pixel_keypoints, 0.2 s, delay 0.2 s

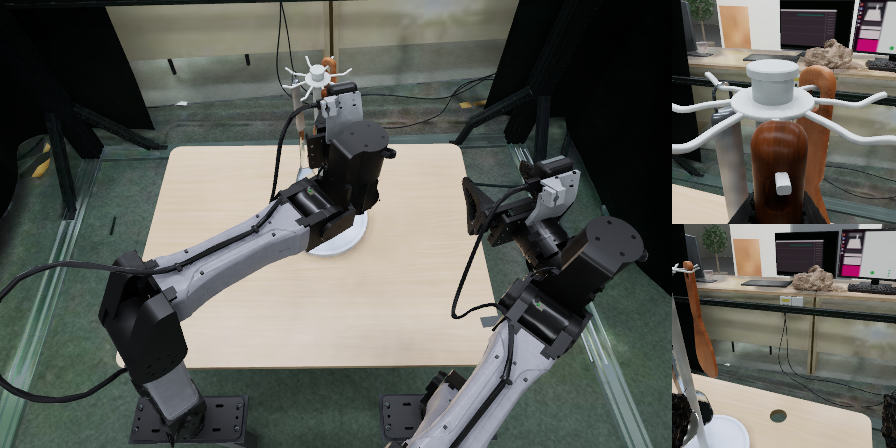R 234 -68 601, -33 -79 51, 95 -27 18, 93. L -15 -184 684, -25 -79 57, 97 -22 13, 18. Camera 861, -1 -53 -85

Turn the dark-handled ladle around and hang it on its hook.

R708531500624447499694415501 L507411493494333491483336495
